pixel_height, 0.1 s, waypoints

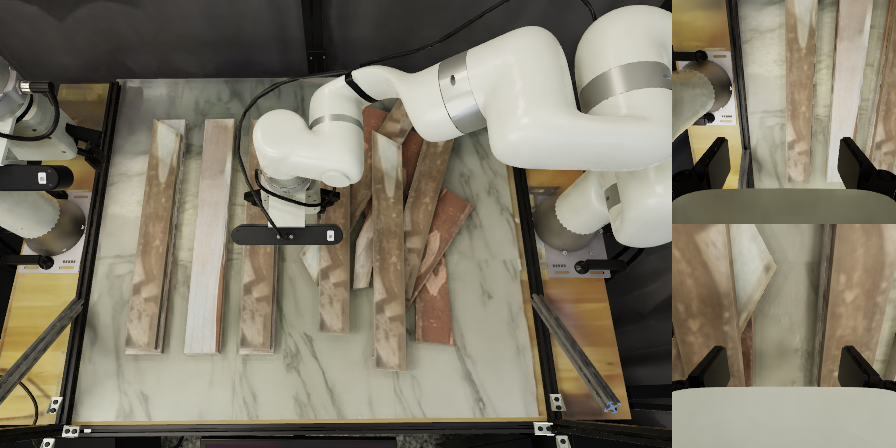R -84 863 341, -2 100 0, -100 -2 -1, 86. L -411 655 340, 0 100 0, 100 0 0, 88. Camera 954, -1 94 34, 100 1 0

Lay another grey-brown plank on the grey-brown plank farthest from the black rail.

R317218091499500498501 L069163300500500500501
